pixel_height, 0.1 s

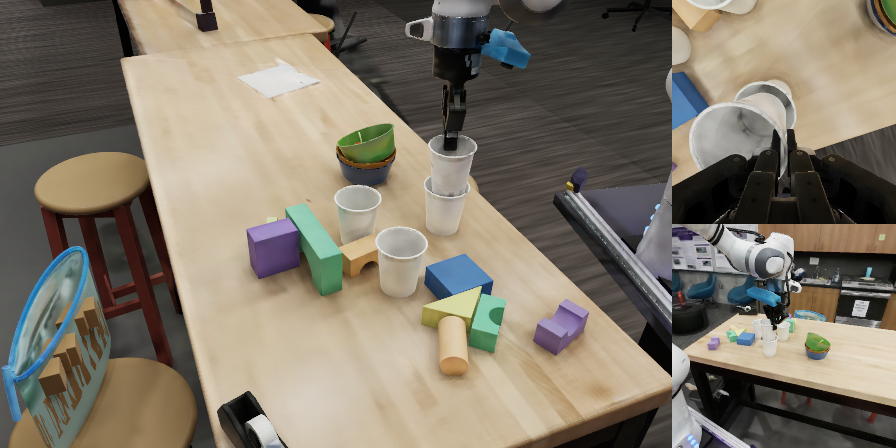R 194 496 922, 2 99 -11, 7 11 99, 7. Camera 653, 0 59 81, 100 0 0

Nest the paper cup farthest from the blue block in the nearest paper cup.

R448148146499499501493
